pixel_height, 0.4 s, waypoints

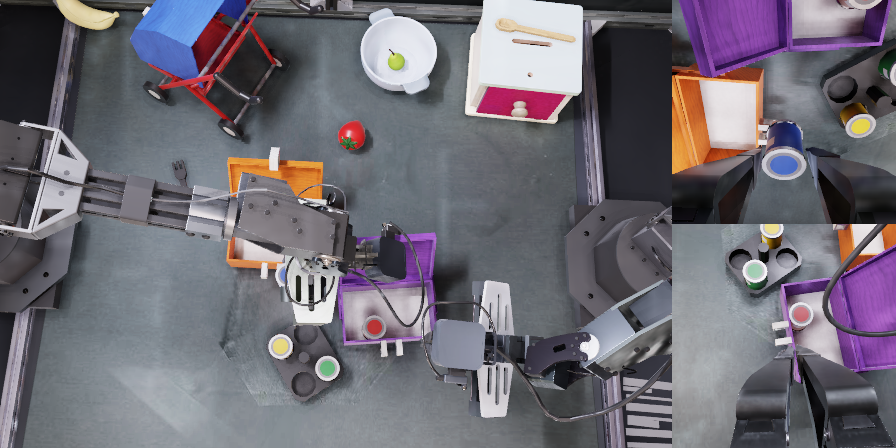R 123 797 61, -66 75 11, 6 -9 99, 0. L -53 825 152, -19 98 0, 2 1 -100, 33. Camera 939, 1 97 26, 100 -1 0

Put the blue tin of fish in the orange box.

R477336145497469481500 L283256109502574502467
